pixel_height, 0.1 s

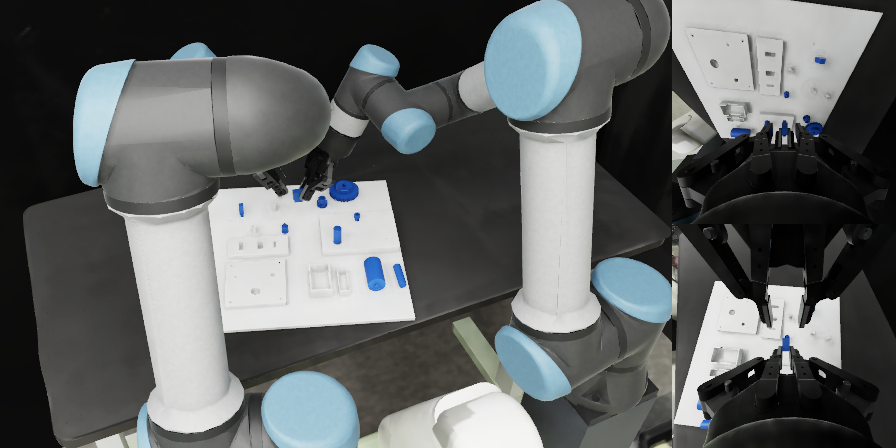R -56 860 1020, -43 90 -8, -18 1 98, 11. L -109 831 1010, 43 90 7, -17 1 98, 36. Camera 974, 0 68 73, 100 0 0

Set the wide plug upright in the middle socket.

R307189114500500500489 L279181142500499500499
